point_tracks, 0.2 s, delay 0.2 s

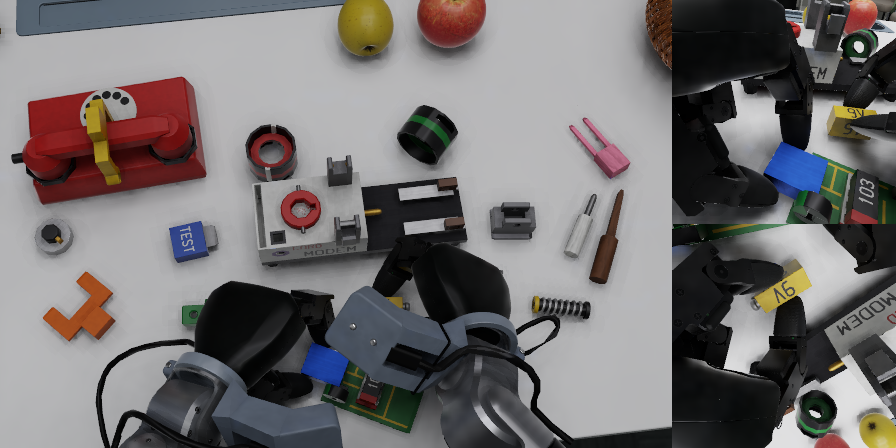R 46 77 771, -52 29 80, 1 -94 35, 15, tips 5 73 125, 4 95 121, -41 42 60. L -20 126 763, 41 39 83, -49 86 -16, 30, tips 5 -65 119, 1 -109 126, -40 -49 61. Camera 776, 0 -34 -94
0: (468.6, 275.3, 0.675)
1: (385.9, 325.4, 0.765)
2: (385.3, 288.6, 0.777)
3: (0.005, 0.073, 0.125)
4: (0.004, 0.095, 0.121)
5: (-0.041, 0.042, 0.060)
10: (249.2, 323.5, 0.664)
11: (300.4, 384.9, 0.759)
12: (327.2, 336.9, 0.767)
13: (0.005, -0.065, 0.119)
14: (0.001, -0.109, 0.126)
15: (-0.040, -0.049, 0.061)

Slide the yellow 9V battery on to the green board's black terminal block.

0: (472.2, 261.7, 0.654)
1: (389.9, 318.6, 0.743)
2: (385.1, 297.4, 0.750)
10: (249.3, 323.2, 0.664)
11: (304.7, 377.2, 0.760)
12: (323.1, 344.3, 0.766)
